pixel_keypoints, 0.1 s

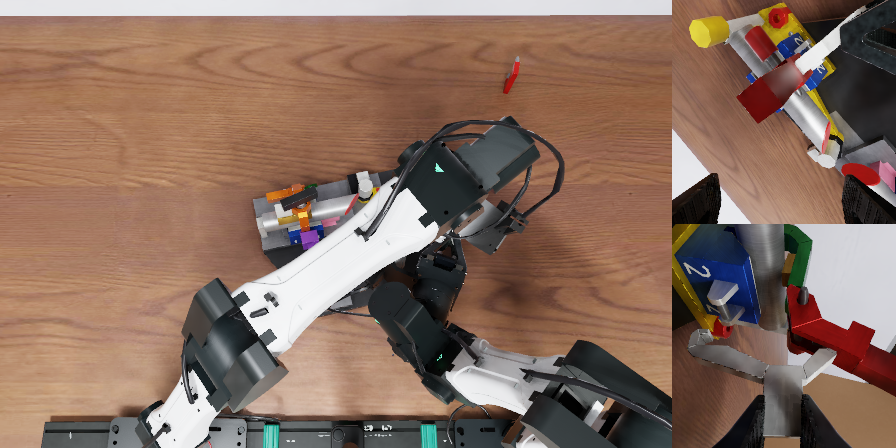R 174 25 840, 38 -78 50, 1 -54 -84, 18. L 138 -44 765, 11 -10 99, -53 84 15, 59. Camera 908, 0 -32 -95

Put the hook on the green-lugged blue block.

R592620504613525497615515515 L607459500583490500617413500
